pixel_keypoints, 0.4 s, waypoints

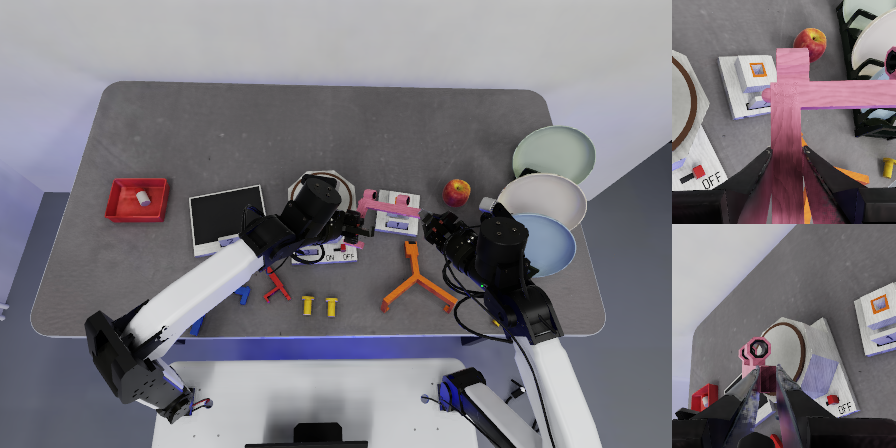R 163 -14 707, -40 -52 75, 64 43 64, 10. L 40 -5 772, 58 -11 81, 81 19 -56, 18. Camera 942, 3 -41 -91

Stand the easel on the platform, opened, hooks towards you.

R633546500583479491595497508 L483506500524498506516494494
